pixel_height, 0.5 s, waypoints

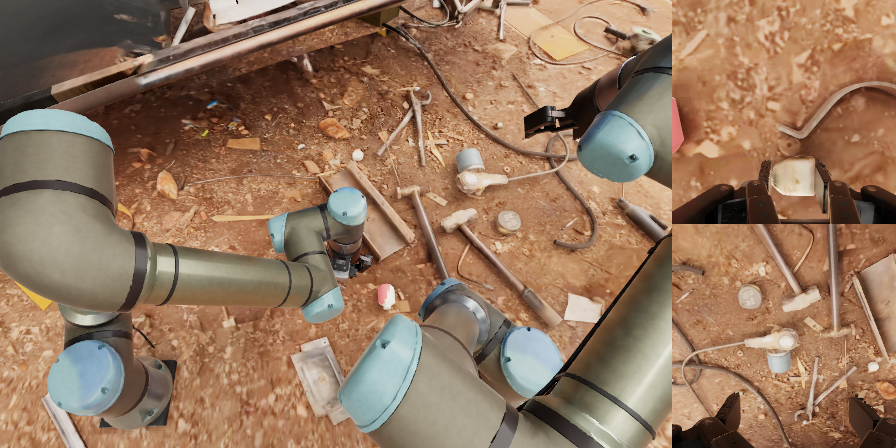R 404 510 509, -1 89 46, -100 -1 -1, 88. L 22 902 401, -1 100 -1, -99 -1 17, 38. Camera 936, 0 86 52, 100 0 0

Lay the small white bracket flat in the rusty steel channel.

L344265071500500500462
